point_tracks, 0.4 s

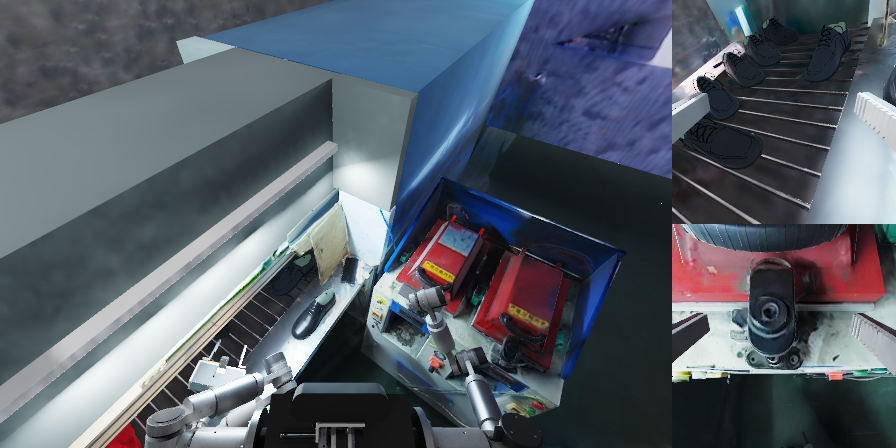R 358 298 1134, 39 19 90, 78 45 -43, 92. L -393 460 1063, 1 -45 89, 95 29 13, 92. Camera 1267, 0 -68 -73
0: (421.5, 299.3, 1.026)
1: (412.4, 290.3, 1.158)
2: (438.0, 305.9, 1.110)
10: (219.7, 375.4, 0.956)
11: (246.6, 349.3, 1.071)
12: (217.0, 342.3, 1.056)

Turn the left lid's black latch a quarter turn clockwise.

0: (427.4, 292.6, 1.047)
1: (414.5, 288.5, 1.178)
2: (439.9, 303.4, 1.133)
